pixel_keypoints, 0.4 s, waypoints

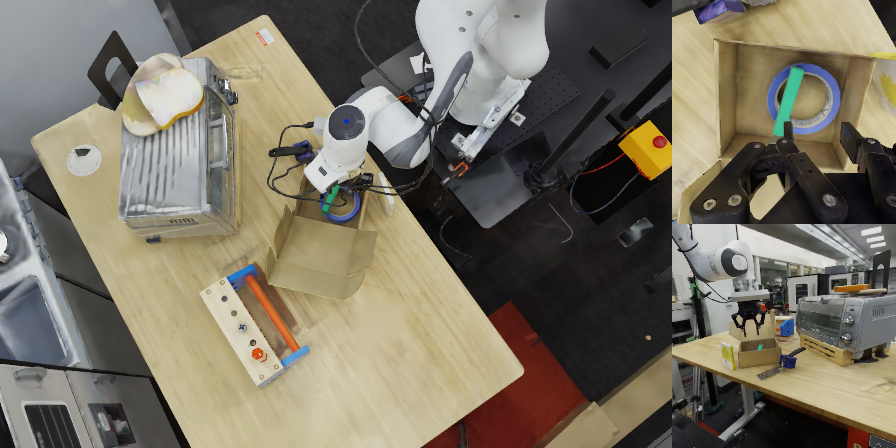R 14 -82 1384, -1 30 95, 99 11 -2, 45. Camera 1414, 0 -31 -95

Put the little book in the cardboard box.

R557411486539448484567434490
